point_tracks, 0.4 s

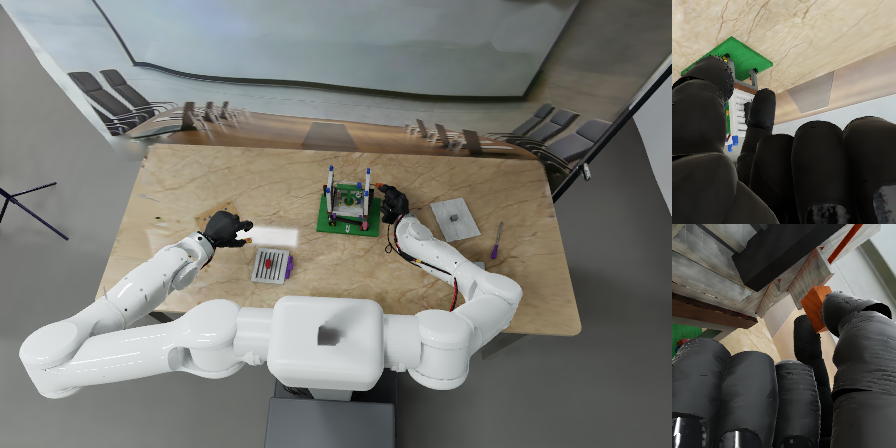R 154 -127 1364, -41 -91 -8, 0 9 -100, 13, tips 13 -133 184, 13 -157 184, -3 -130 114, 11 -124 105, 25 -126 96. L -266 36 1195, 46 36 81, 22 -93 30, 25, tips -15 140 200, -14 163 188, -25 138 99, -4 131 97, 12 130 94. Camera 1308, -1 -47 -88
0: (396.2, 218.8, 1.373)
1: (381.3, 186.5, 1.381)
2: (382.4, 186.4, 1.347)
3: (0.013, -0.133, 0.184)
4: (0.013, -0.157, 0.184)
5: (-0.003, -0.130, 0.114)
6: (0.011, -0.124, 0.105)
7: (0.025, -0.126, 0.096)
10: (217.5, 221.0, 1.097)
11: (247.9, 228.9, 1.201)
12: (243.6, 243.3, 1.188)
13: (-0.015, 0.140, 0.200)
14: (-0.014, 0.163, 0.188)
15: (-0.025, 0.138, 0.099)
16: (-0.004, 0.131, 0.097)
17: (0.012, 0.130, 0.094)

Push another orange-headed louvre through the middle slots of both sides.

0: (392.5, 218.5, 1.374)
1: (377.8, 186.2, 1.374)
2: (378.4, 186.2, 1.355)
4: (0.013, -0.158, 0.185)
7: (0.025, -0.127, 0.096)
10: (217.5, 221.1, 1.098)
11: (248.0, 228.7, 1.202)
12: (243.5, 243.6, 1.188)
13: (-0.014, 0.140, 0.200)
14: (-0.013, 0.162, 0.187)
